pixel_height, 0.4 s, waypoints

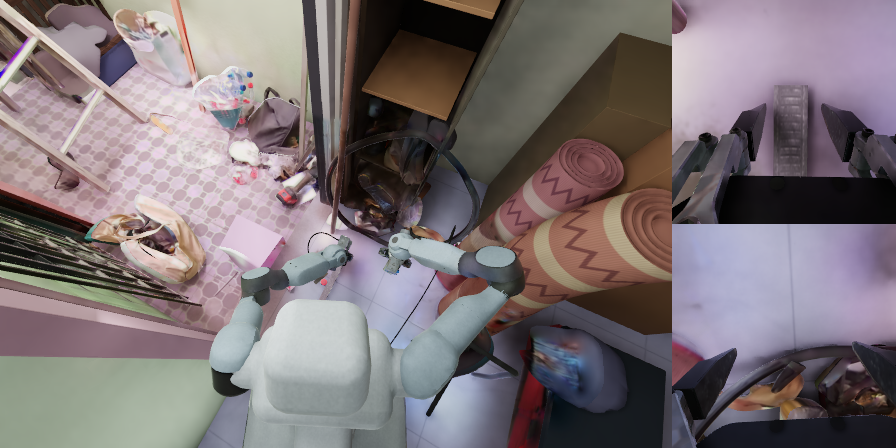R 252 1321 414, 6 99 14, -89 -1 46, 101. L 41 1474 497, 18 93 34, 90 -1 -44, 50. Camera 1499, 0 91 41, 100 1 0

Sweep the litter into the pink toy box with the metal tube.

R393261177 L345254019500501501491
